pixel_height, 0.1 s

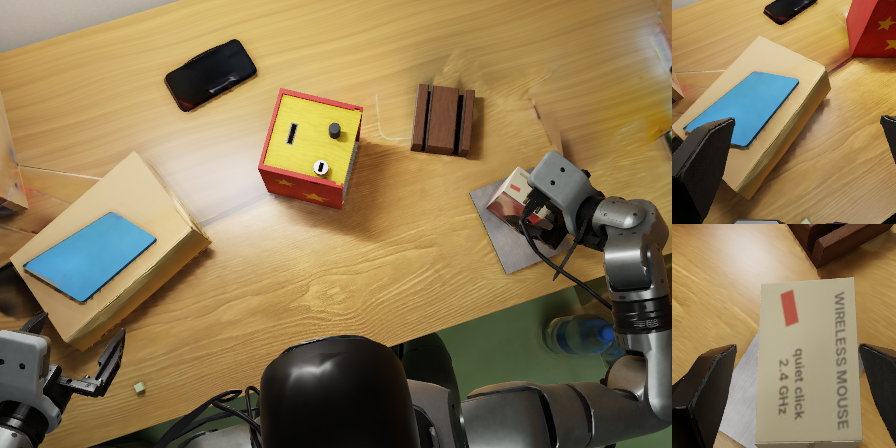R 256 854 202, -51 77 39, 62 0 79, 67. L -278 712 21, 19 59 78, 98 -4 -21, 82. Camera 942, 0 98 19, 100 0 0

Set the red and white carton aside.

R525198086500500500460
